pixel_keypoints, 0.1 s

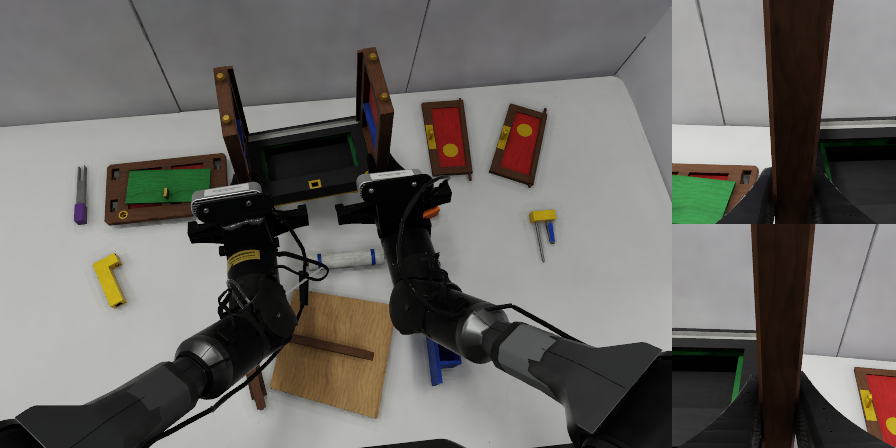R 59 -81 677, -19 -79 59, 98 -20 5, 16. L -118 -53 663, -17 -74 65, 98 -15 9, 16. Camera 760, 1 -37 -93

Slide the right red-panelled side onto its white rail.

R566515501537409501552405500 L416547498418437496403441498
